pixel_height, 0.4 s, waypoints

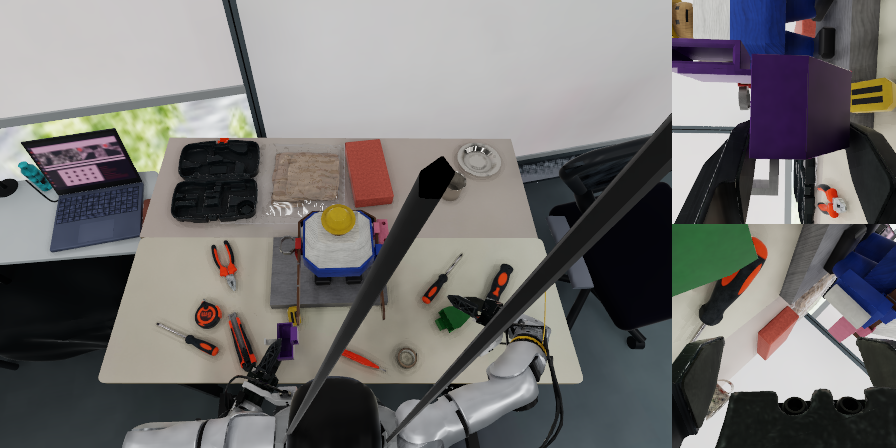R 295 880 294, -66 45 60, -68 -70 -22, 82. L -124 881 185, 42 4 91, 0 100 -4, 42. Camera 981, 0 87 49, 100 0 0

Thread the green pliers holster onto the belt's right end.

R468312077509496469499 L282345107503502500458
